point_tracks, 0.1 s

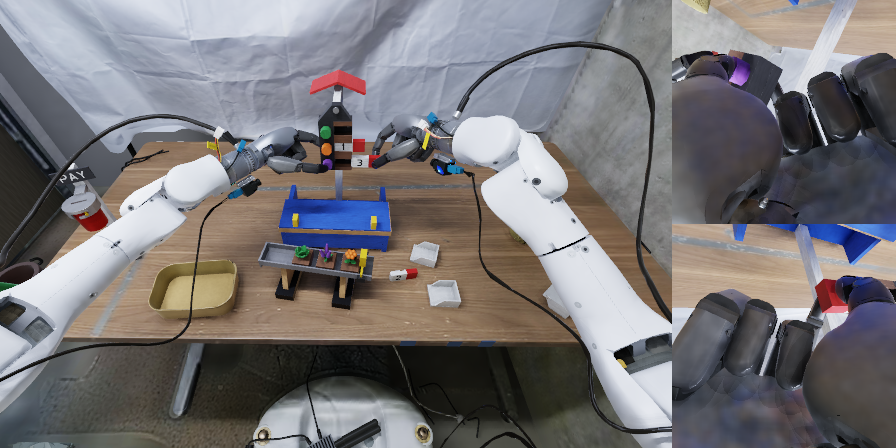R 81 -134 671, -48 58 66, -17 67 -72, 10, tips -64 -155 216, -64 -173 217, -31 -144 124, -10 -148 122, 4 -150 110. L -27 -132 677, 87 37 33, 5 -73 68, 38, tips -53 138 227, -52 187 228, -23 143 133, -4 147 129, 10 155 118. Camera 612, -1 -69 -73
0: (409.3, 116.6, 0.592)
1: (374.2, 157.8, 0.682)
2: (373.0, 165.2, 0.660)
3: (-0.064, -0.155, 0.216)
4: (-0.064, -0.173, 0.217)
5: (-0.031, -0.144, 0.124)
6: (-0.010, -0.148, 0.122)
7: (0.004, -0.150, 0.110)
10: (271.7, 137.6, 0.637)
11: (324.6, 155.2, 0.697)
12: (322.6, 171.1, 0.657)
13: (-0.053, 0.138, 0.227)
14: (-0.052, 0.187, 0.228)
15: (-0.023, 0.143, 0.133)
16: (-0.004, 0.147, 0.129)
17: (0.010, 0.155, 0.118)

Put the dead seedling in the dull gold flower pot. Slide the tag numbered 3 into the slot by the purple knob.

0: (406.8, 116.5, 0.592)
1: (371.8, 158.8, 0.678)
2: (370.9, 163.7, 0.664)
4: (-0.064, -0.172, 0.217)
10: (271.6, 137.5, 0.637)
11: (324.3, 156.9, 0.692)
12: (322.8, 169.2, 0.662)
